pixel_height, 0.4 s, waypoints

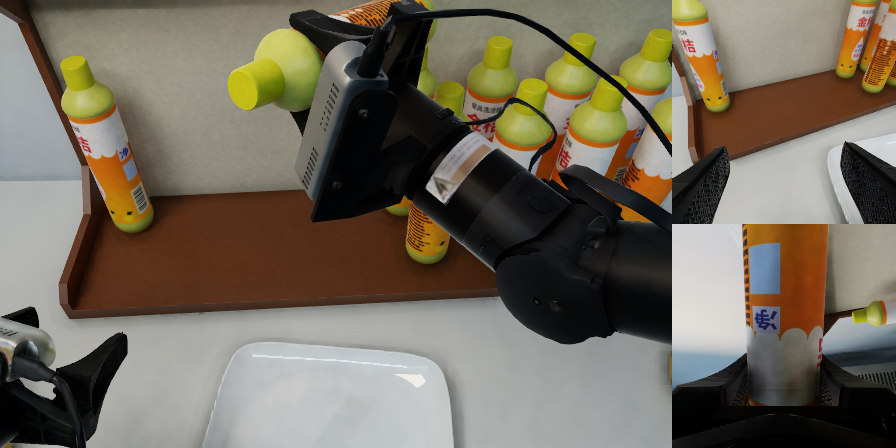R -27 205 352, -69 -18 71, -29 96 -4, 46. L -215 374 237, 28 36 89, 95 0 -31, 76. Camera 550, -1 72 69, 100 1 0

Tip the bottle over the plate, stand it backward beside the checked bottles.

R323050312439530594455 L067337176500500500502
